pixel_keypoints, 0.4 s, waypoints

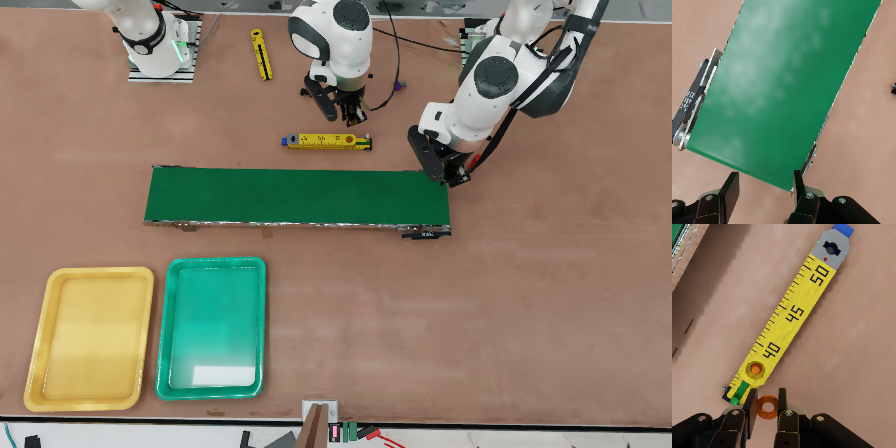R 33 -282 1082, 0 32 95, -52 -81 27, 21. L 250 -123 965, -2 32 95, -40 -87 28, 49. Camera 1036, 1 -32 -95

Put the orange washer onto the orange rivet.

R517322517517365519513356513 L618387500595404501611444499
